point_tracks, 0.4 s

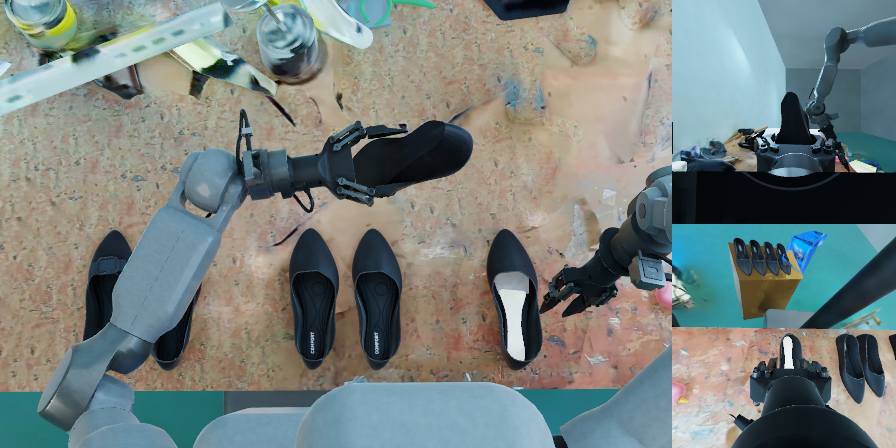R 365 145 1265, -31 55 78, -95 -17 -26, 43. L 103 -98 1116, 99 -14 -4, 13 97 -19, 80. Camera 1388, 0 -20 -98
0: (596.6, 275.6, 1.172)
1: (571.2, 313.8, 1.273)
2: (538.3, 308.4, 1.257)
10: (325.6, 169.4, 1.120)
11: (411.4, 190.0, 1.106)
12: (401.0, 125.3, 1.126)

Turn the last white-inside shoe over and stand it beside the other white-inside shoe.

0: (596.7, 275.7, 1.172)
1: (571.6, 313.9, 1.273)
2: (538.1, 308.4, 1.257)
10: (317.2, 172.6, 1.109)
11: (401.6, 178.4, 1.094)
12: (395.1, 139.4, 1.105)
